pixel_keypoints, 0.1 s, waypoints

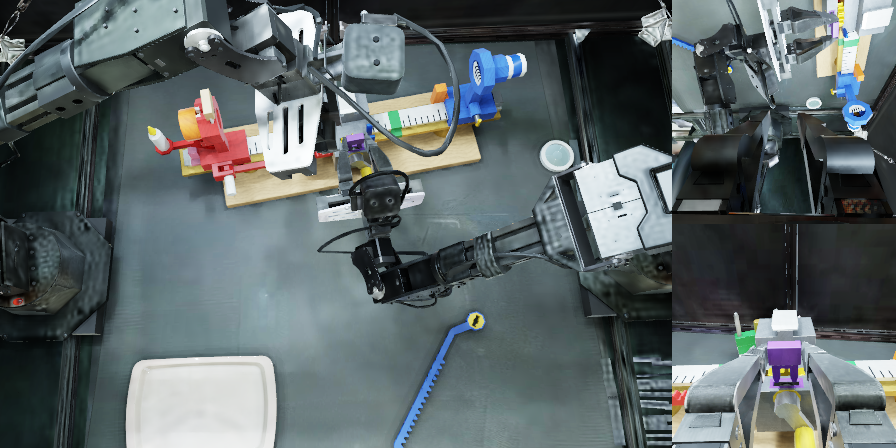R 29 -119 801, -19 -95 26, 98 -18 7, 26. L -2 -96 572, 44 22 87, -1 -97 25, 20. Camera 885, 0 -27 -96

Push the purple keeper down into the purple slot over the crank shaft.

R536494506513381506526377504 L436287501498337501498390501
